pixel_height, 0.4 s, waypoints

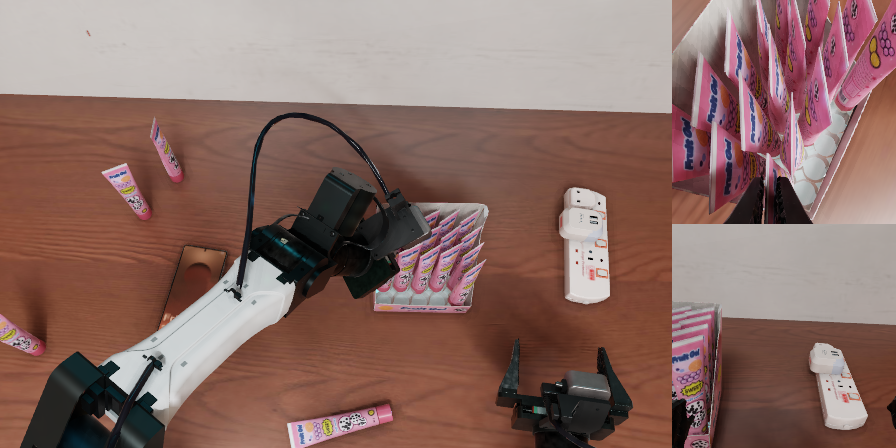R 270 682 157, 16 6 98, 98 -15 -15, 96. L 72 720 312, 58 75 32, 43 4 -90, 5. Camera 878, 0 90 44, 100 0 0

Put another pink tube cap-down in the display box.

R558355196500500500500 L388255142497500502495
